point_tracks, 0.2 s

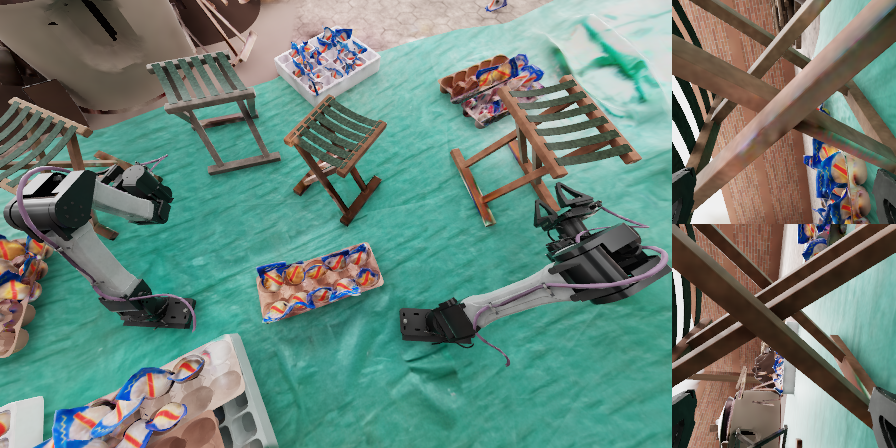R 619 -82 710, -18 -89 42, 15 40 90, 90. L -708 -121 768, -98 -17 13, 2 51 86, 90. Camera 788, -2 -38 -92
0: (573.5, 233.0, 0.659)
1: (562.1, 185.4, 0.660)
2: (537.8, 204.5, 0.759)
10: (144.1, 191.6, 0.753)
11: (124.1, 196.2, 0.815)
12: (95.4, 173.7, 0.721)

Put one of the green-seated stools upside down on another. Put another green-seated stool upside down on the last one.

0: (575.9, 230.0, 0.662)
1: (565.1, 182.6, 0.660)
2: (539.5, 201.5, 0.760)
10: (143.6, 190.6, 0.756)
11: (122.1, 195.3, 0.815)
12: (93.7, 173.2, 0.719)
